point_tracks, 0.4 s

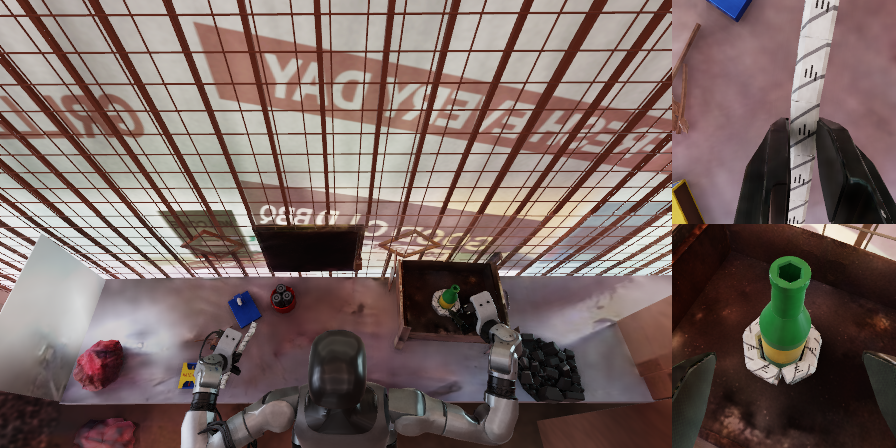R 358 229 999, -28 -31 91, 93 -31 18, 81. L -299 395 1084, 19 13 97, 92 33 -23, 14. Camera 1191, -2 -54 -84
0: (493.4, 331.2, 0.889)
1: (448.4, 312.7, 0.989)
2: (479.7, 299.9, 1.008)
10: (216.8, 364.3, 0.967)
11: (242.1, 356.7, 1.080)
12: (232.4, 352.1, 1.088)

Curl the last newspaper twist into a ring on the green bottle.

0: (493.7, 317.2, 0.888)
1: (447.5, 295.7, 0.962)
2: (462.7, 283.4, 0.982)
10: (234.2, 365.3, 0.951)
11: (261.1, 342.0, 1.057)
12: (255.8, 337.9, 1.060)
